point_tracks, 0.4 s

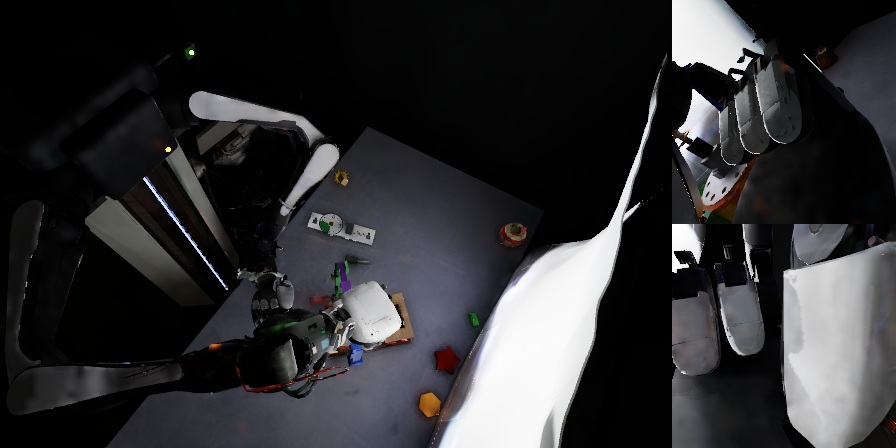R 33 171 690, -8 24 97, -95 29 -15, 31, tips 9 98 78, 9 42 83, 20 74 15, 38 74 5, 55 71 -2. L -99 175 763, 64 -9 -77, 3 99 -10, 0, tips 24 -83 70, 22 -56 71, 18 -72 14, 37 -71 3, 52 -70 -7. Camera 951, 0 -49 -87
0: (363.5, 315.7, 0.574)
1: (366.2, 311.6, 0.694)
2: (340.6, 320.4, 0.686)
3: (0.009, 0.098, 0.078)
4: (0.009, 0.042, 0.083)
5: (0.020, 0.074, 0.015)
6: (0.038, 0.074, 0.005)
7: (0.055, 0.071, -0.002)
10: (260.0, 305.1, 0.855)
11: (288.0, 314.3, 0.762)
12: (287.8, 304.4, 0.764)
13: (0.024, -0.083, 0.070)
14: (0.022, -0.056, 0.071)
15: (0.018, -0.072, 0.014)
16: (0.037, -0.071, 0.003)
17: (0.052, -0.070, -0.007)

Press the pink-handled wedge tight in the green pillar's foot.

0: (363.5, 315.5, 0.574)
1: (367.8, 310.9, 0.694)
2: (338.9, 321.0, 0.686)
4: (0.009, 0.043, 0.083)
10: (256.1, 309.8, 0.846)
11: (297.7, 318.1, 0.782)
12: (297.9, 308.4, 0.784)
17: (0.052, -0.070, -0.006)
